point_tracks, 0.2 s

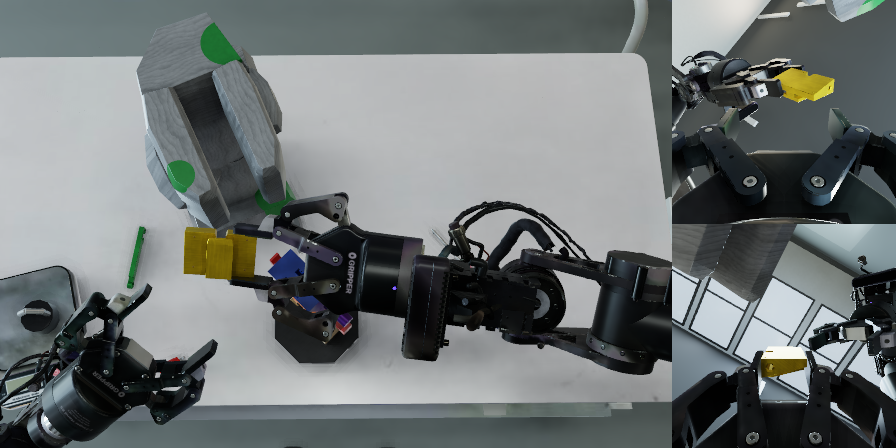R -86 29 703, -98 -13 12, -10 97 23, 45. L -149 92 720, 74 -60 -30, -67 -67 -32, 82. Camera 1183, 0 -28 -96
0: (370.5, 272.4, 0.688)
1: (246.7, 221.5, 0.695)
2: (241.8, 287.7, 0.710)
10: (101.0, 386.0, 0.756)
11: (141.1, 285.1, 0.703)
12: (219.7, 351.7, 0.736)

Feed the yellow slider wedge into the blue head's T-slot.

0: (405.1, 268.1, 0.683)
1: (277.4, 234.2, 0.678)
2: (273.5, 255.9, 0.678)
10: (129.0, 371.6, 0.775)
11: (159.8, 275.5, 0.712)
12: (240.6, 338.2, 0.743)
